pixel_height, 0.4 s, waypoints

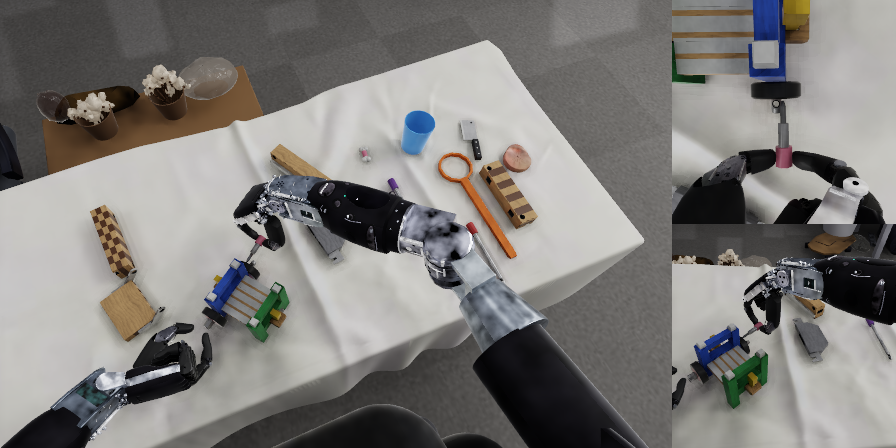R -133 722 329, -9 99 -14, -86 -1 51, 13, tips 27 24 142, 16 59 139, 2 26 75, -14 30 76, -32 34 79. L -221 714 160, 43 34 84, 89 3 -46, 20, tips -15 27 139, -5 70 135, 6 33 70, 22 35 69, 39 39 69. Camera 764, 1 89 45, 100 -1 0

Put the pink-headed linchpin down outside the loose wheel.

R284237088499529501487t500500500 L198332050500500500506t500500500i500499500r500500500
